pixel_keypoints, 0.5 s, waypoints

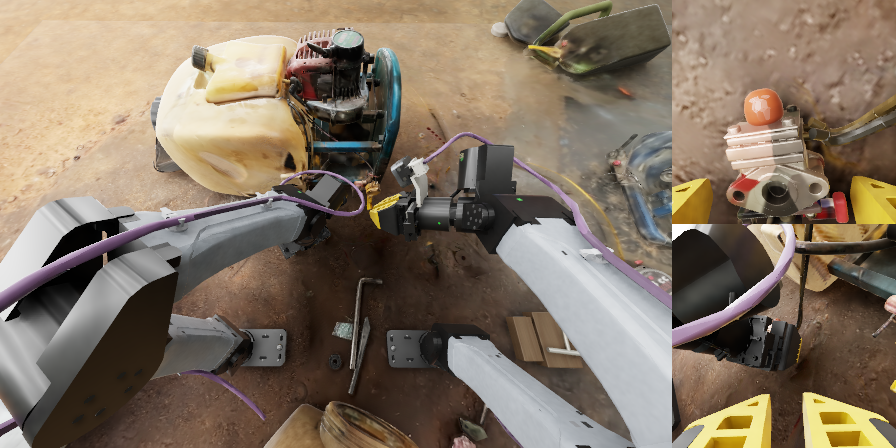R 81 -25 438, -82 -7 56, 51 -51 69, 12. L -88 37 574, -19 19 96, 84 -47 26, 67. Camera 557, 0 -39 -92

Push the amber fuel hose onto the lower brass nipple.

R607486500539486504543477495 L447513263469507320431541314
